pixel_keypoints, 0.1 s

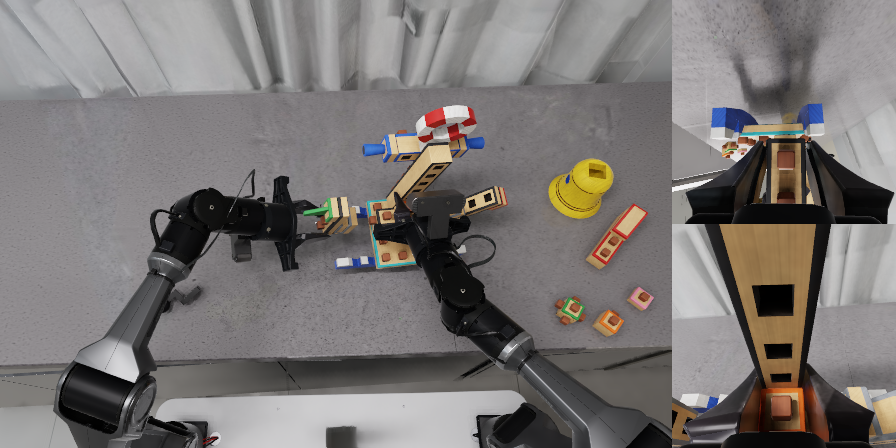R 122 -43 801, -20 -68 70, 98 -9 19, 31. L -24 2 820, 72 6 69, -12 -97 21, 31. Camera 888, -2 -42 -91

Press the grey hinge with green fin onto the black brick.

R594538500566463504576462496 L439491500496492490497508497
